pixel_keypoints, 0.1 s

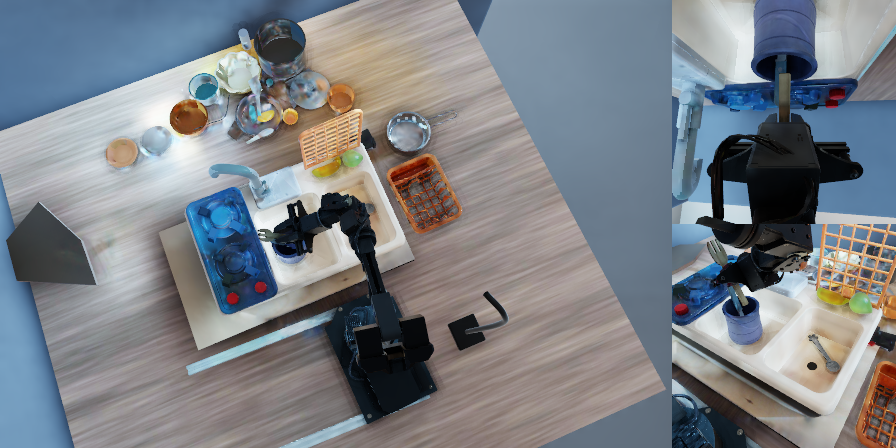R -99 20 1023, -79 32 52, 23 95 -23, 16. Camera 1131, -1 -25 -97

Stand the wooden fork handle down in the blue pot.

R495486502443511494444527498
